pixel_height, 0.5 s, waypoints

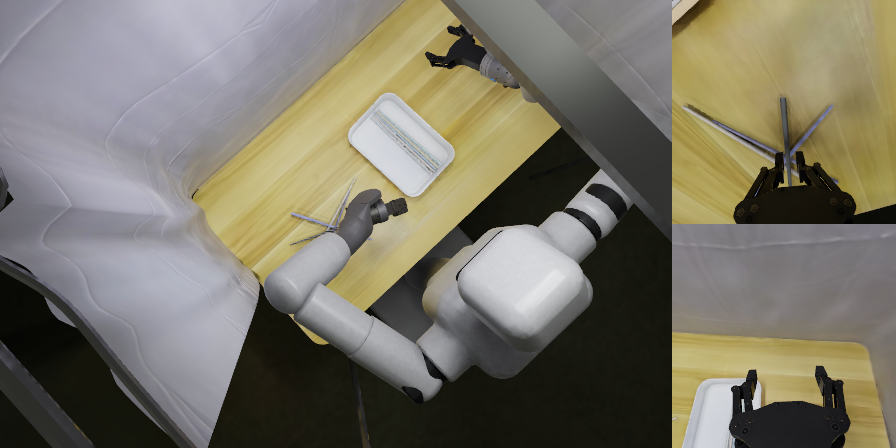R 249 1125 470, -61 58 54, 65 -2 76, 72. L 53 1402 61, -11 99 -4, 33 -1 -94, 16. Camera 1457, 0 100 4, 100 0 0

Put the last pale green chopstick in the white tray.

R441043332500500500500 L351223014501500499501
